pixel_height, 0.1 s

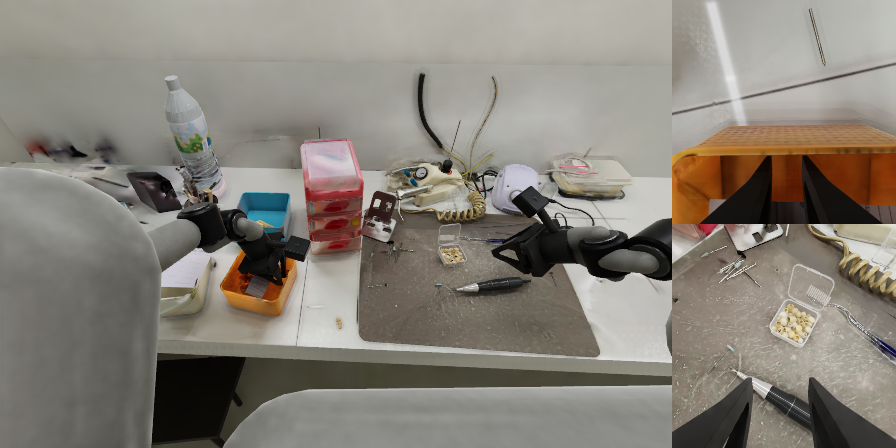R 327 506 422, -43 71 55, 79 0 62, 35. L -128 605 424, 33 94 -10, -25 -1 -97, 19. Base. Camera 647, 0 72 70, 100 1 0

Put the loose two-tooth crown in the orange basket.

R503249141500500500501 L279276048501500500499 B500500500
